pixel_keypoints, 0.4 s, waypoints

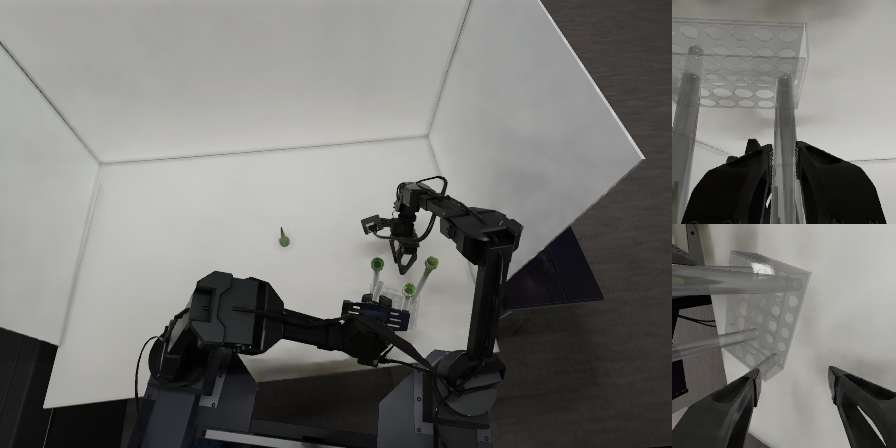R 171 108 982, -7 91 40, -4 -41 91, 51. L 98 180 909, 13 -25 96, -98 -17 8, 15. Camera 990, 2 -49 -87

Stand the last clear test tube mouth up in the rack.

R570499499567572496561550503 L536648515534610512542612514
